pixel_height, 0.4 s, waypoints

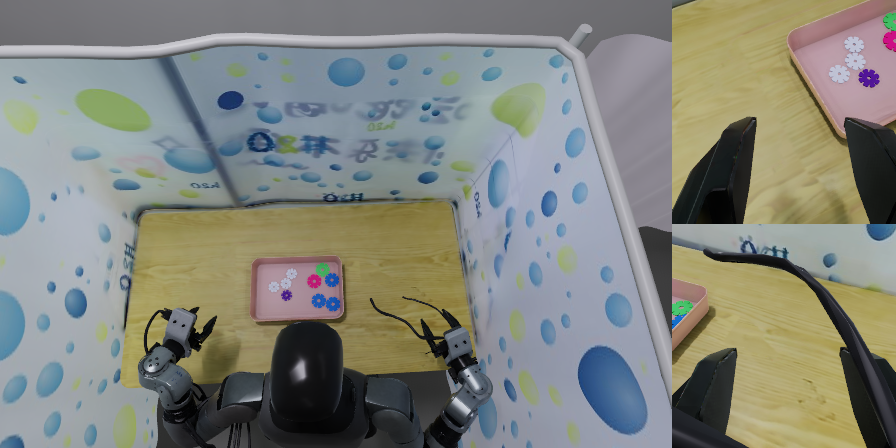R 248 936 119, -36 33 87, 92 -2 38, 51. L -292 944 127, 34 60 72, 91 0 -42, 43. Camera 1134, 2 93 36, 100 -2 0

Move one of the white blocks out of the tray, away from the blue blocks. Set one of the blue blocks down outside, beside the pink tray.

R398312160467470463499 L228303154489527512498
